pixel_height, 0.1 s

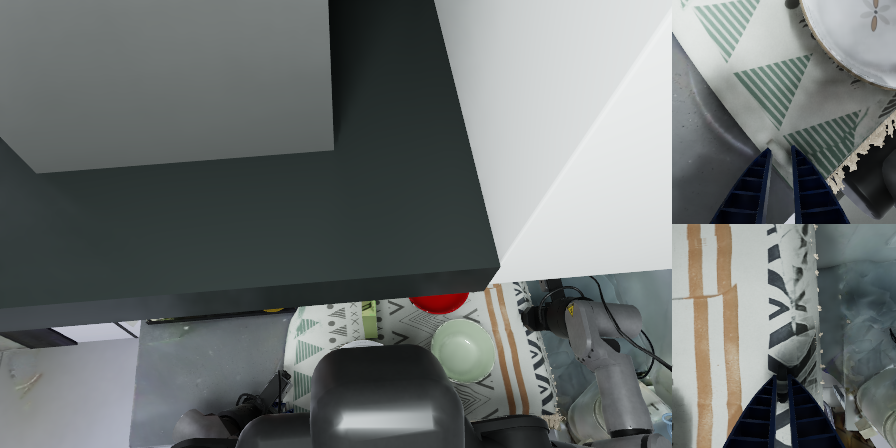R 451 1225 372, -13 93 33, 99 12 6, 9. L -140 1222 157, 39 87 31, 80 -16 -57, 17. Camera 1244, -2 89 46, 100 2 0

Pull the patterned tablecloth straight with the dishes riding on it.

R527316021500499500491 L285412021499499501483
